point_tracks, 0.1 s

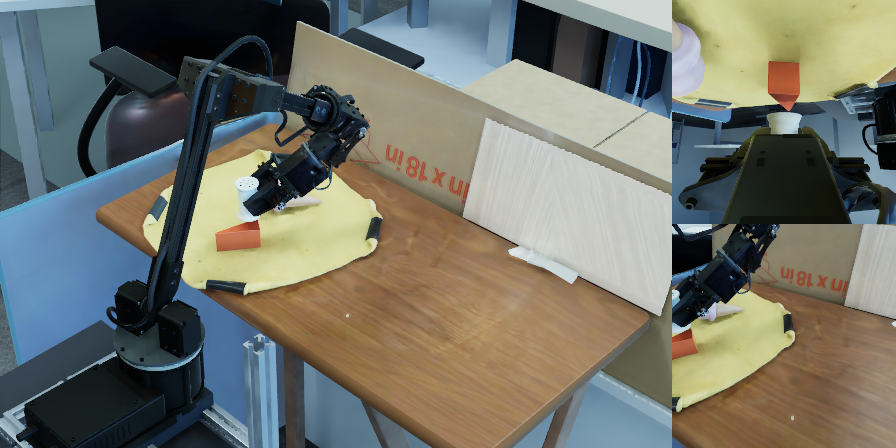R -106 -31 1420, -79 60 13, 29 55 -78, 25. Camera 861, 0 -82 -57
0: (327.0, 141.9, 1.404)
1: (248.3, 190.1, 1.437)
2: (256.4, 208.9, 1.402)

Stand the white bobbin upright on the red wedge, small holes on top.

0: (330.1, 148.0, 1.411)
1: (250.7, 195.8, 1.438)
2: (256.8, 210.3, 1.411)
